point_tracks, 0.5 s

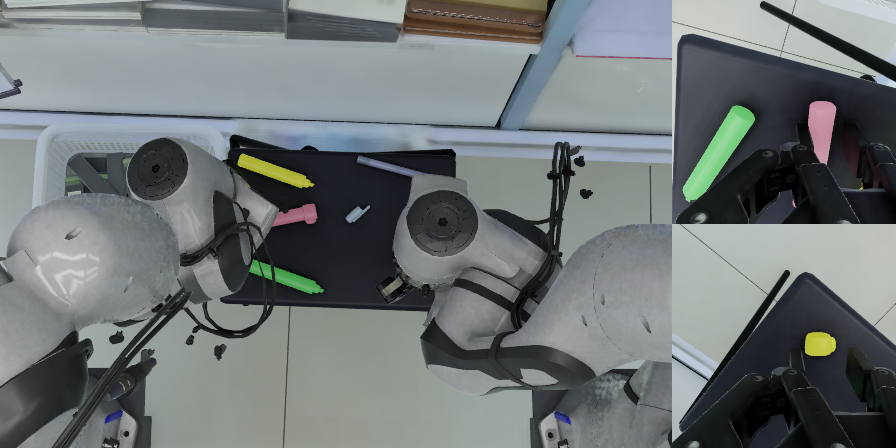R 111 65 1361, 2 19 98, -81 58 -10, 38. L -115 -6 1415, 21 14 97, -21 -96 19, 30. Camera 1145, -1 -19 -98
0: (427.7, 258.7, 1.243)
1: (439.0, 260.3, 1.364)
2: (403.3, 286.4, 1.358)
10: (223.8, 204.9, 1.299)
11: (248.1, 201.5, 1.419)
12: (255.2, 237.1, 1.410)

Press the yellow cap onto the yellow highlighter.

0: (427.5, 258.6, 1.243)
1: (438.9, 260.4, 1.364)
2: (403.4, 286.3, 1.358)
10: (222.9, 178.3, 1.268)
11: (253.9, 176.5, 1.388)
12: (257.8, 216.7, 1.377)
